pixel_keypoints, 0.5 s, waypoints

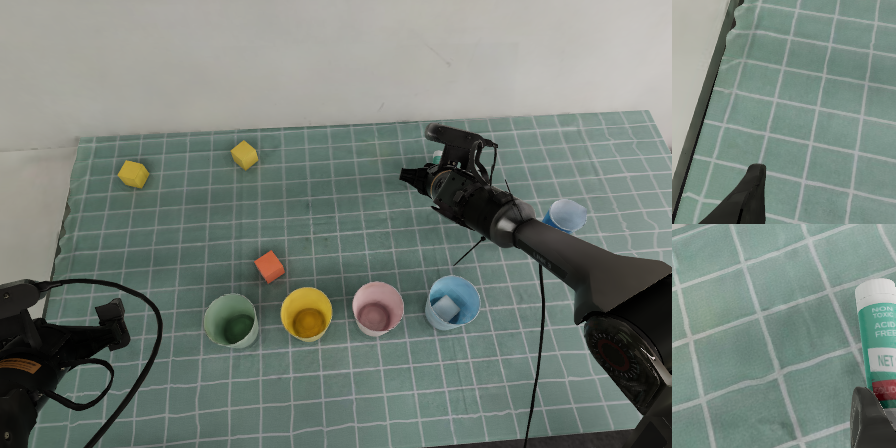R 183 -82 760, 9 -20 98, 97 24 -4, 19. L -325 120 522, -20 -22 95, 96 -26 14, 100. Camera 694, 0 -44 -90

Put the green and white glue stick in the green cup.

R559489308515496327532511340 L192725500291622500188666500
